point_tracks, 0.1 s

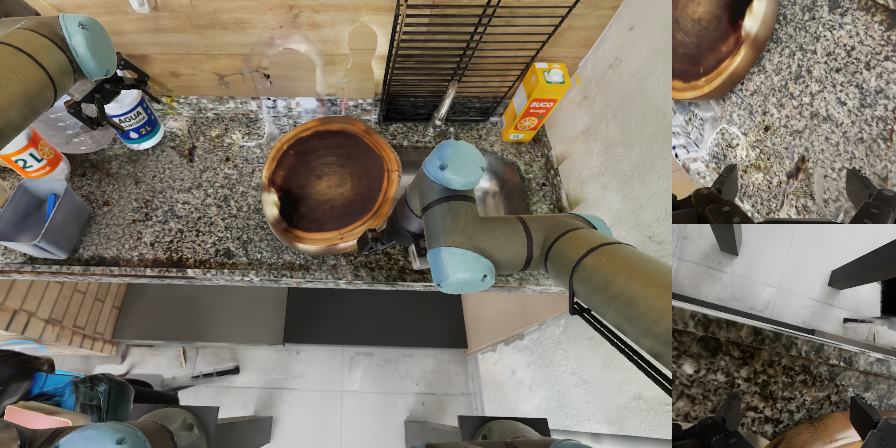R 105 59 738, -19 45 87, -96 11 -26, 87. L -399 -221 716, 33 32 89, -74 67 3, 87. Camera 745, -1 -46 -89
0: (406.6, 227.0, 0.634)
1: (408.9, 248.8, 0.753)
2: (361.9, 255.6, 0.724)
10: (83.6, 74.5, 0.609)
11: (121.6, 133.3, 0.718)
12: (159.4, 97.5, 0.714)

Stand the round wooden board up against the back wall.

0: (406.7, 227.0, 0.634)
1: (408.9, 248.8, 0.753)
2: (361.9, 255.5, 0.724)
10: (-2.2, 106.8, 0.536)
11: (64.7, 161.0, 0.651)
12: (96.5, 114.6, 0.637)
